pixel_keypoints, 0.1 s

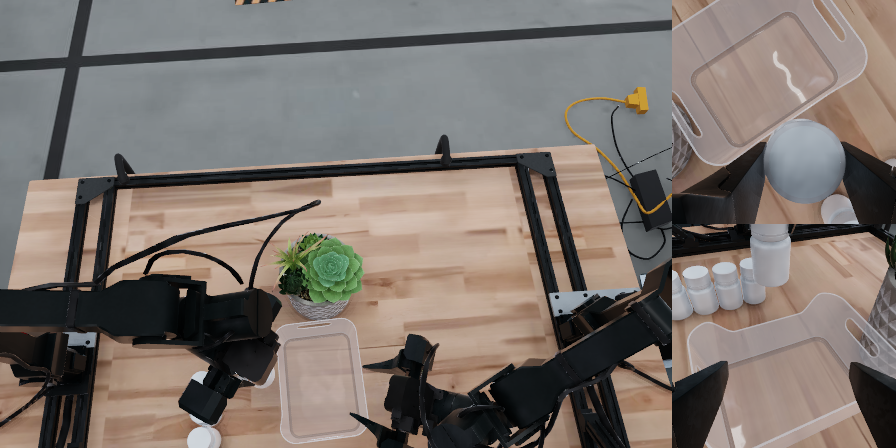R 42 254 776, -84 -4 54, 29 -88 38, 67. L -121 216 769, 36 54 76, -45 81 -37, 37. Camera 962, 0 -41 -91

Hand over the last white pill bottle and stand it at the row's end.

R621758508537776508552687509 L353635548383708543403673533
